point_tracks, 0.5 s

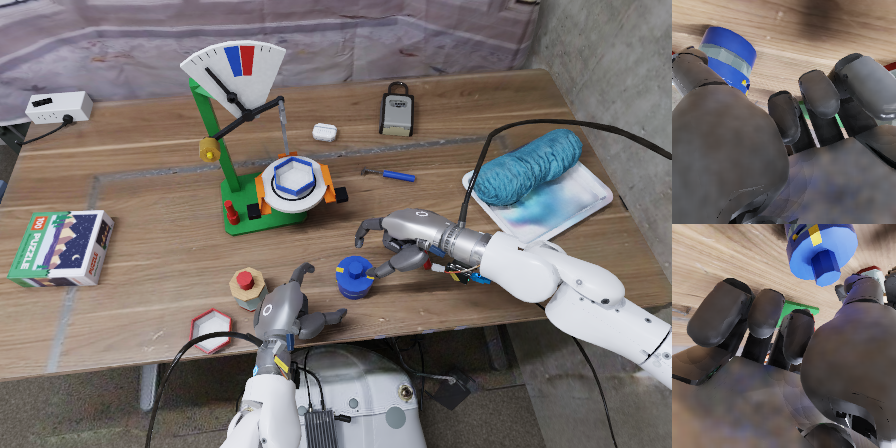R 59 63 738, -54 55 64, 29 83 -47, 47, tips -48 -137 237, -46 -194 238, -14 -136 142, 7 -136 145, 23 -142 130. L -23 139 768, 55 3 83, -60 -68 42, 92, tips -48 114 231, -50 222 232, -12 139 144, 10 141 147, 28 145 133. Camera 788, 0 -50 -86
0: (410.2, 222.2, 0.662)
1: (362.0, 242.8, 0.754)
2: (374.0, 274.1, 0.722)
3: (-0.048, -0.137, 0.237)
4: (-0.046, -0.194, 0.238)
5: (-0.014, -0.136, 0.142)
6: (0.007, -0.136, 0.145)
7: (0.023, -0.142, 0.130)
10: (282.8, 304.5, 0.668)
11: (307.4, 275.0, 0.792)
12: (341.3, 318.8, 0.744)
13: (-0.048, 0.114, 0.231)
14: (-0.050, 0.222, 0.232)
15: (-0.012, 0.139, 0.144)
16: (0.010, 0.141, 0.147)
17: (0.028, 0.145, 0.133)

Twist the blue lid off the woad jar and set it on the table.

0: (410.0, 221.9, 0.662)
1: (361.9, 242.5, 0.754)
2: (374.0, 274.2, 0.722)
4: (-0.046, -0.193, 0.238)
10: (291.4, 309.9, 0.678)
11: (311.6, 278.5, 0.803)
12: (347.5, 321.8, 0.758)
